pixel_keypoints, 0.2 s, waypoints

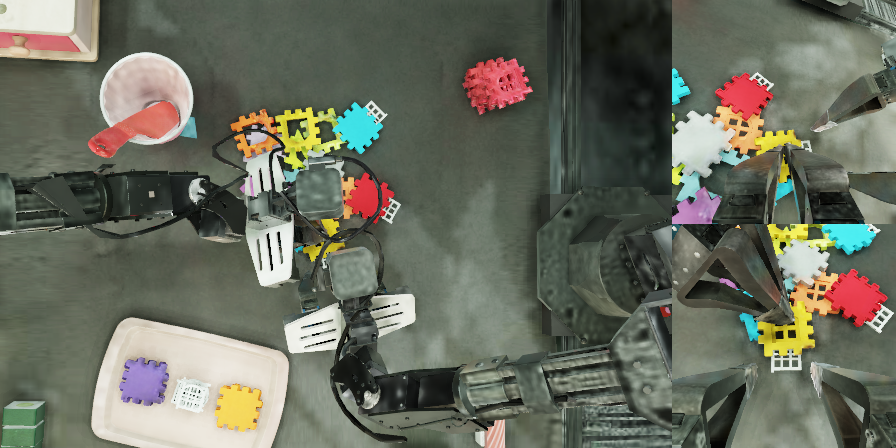R -8 61 819, -25 -55 80, 96 -22 15, 44. L -19 11 811, 60 18 78, 13 94 -31, 0. Camera 840, 13 -4 -99

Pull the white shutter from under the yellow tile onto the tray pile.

R521660511471573510520556509 L419488505486525505485502505
